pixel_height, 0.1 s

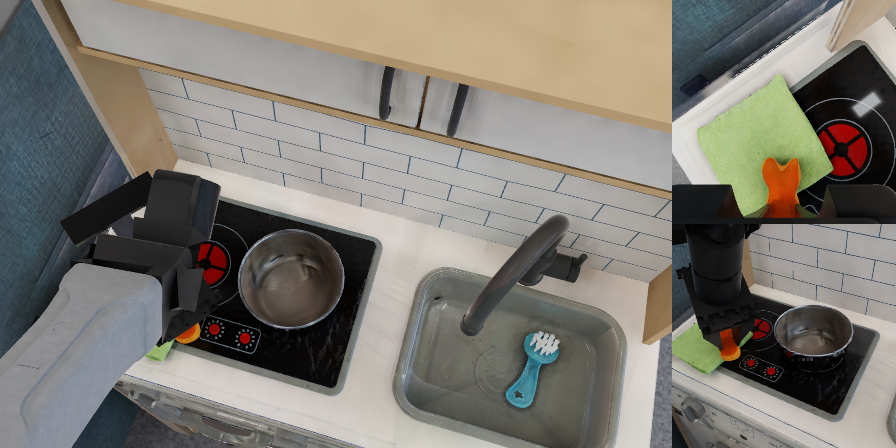R -171 726 222, -29 90 32, 80 4 61, 19. Camera 823, 0 91 42, 100 0 0

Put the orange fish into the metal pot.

R200300144505528500494
